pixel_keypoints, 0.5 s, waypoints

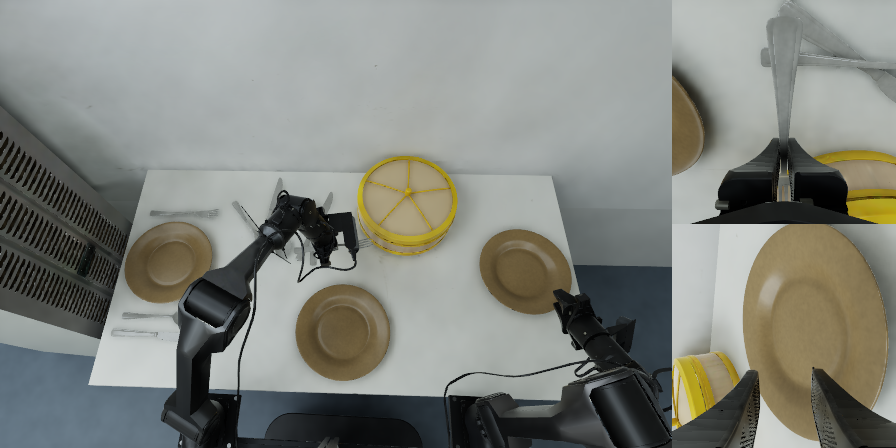R 507 172 891, -8 -49 87, 24 84 49, 28. L -7 54 990, 33 37 87, -11 -90 42, 6. Camera 990, -2 -43 -90

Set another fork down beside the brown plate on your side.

R758673500724600498723628502 L529544480545566475543576479
